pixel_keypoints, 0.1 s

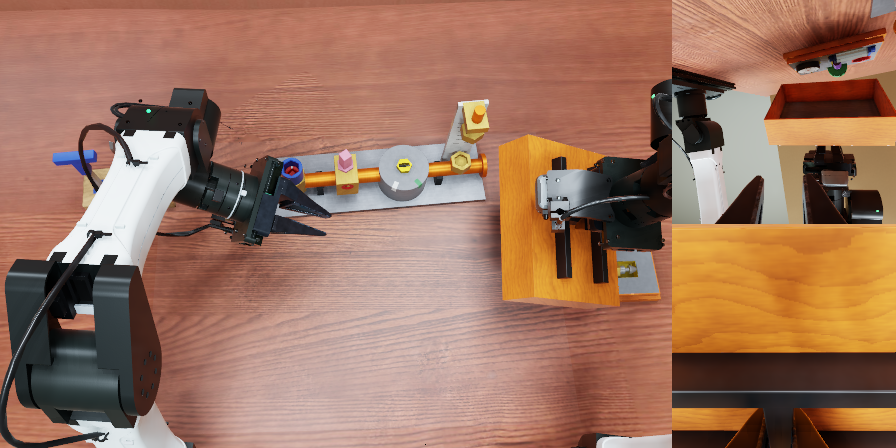R 311 -5 774, -15 21 97, 3 -98 22, 10. L -24 -3 765, 89 29 36, 25 -96 16, 18. Camera 896, -2 -35 -94

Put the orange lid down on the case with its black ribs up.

R822427512783489510781465509 L387451500485471500477522499
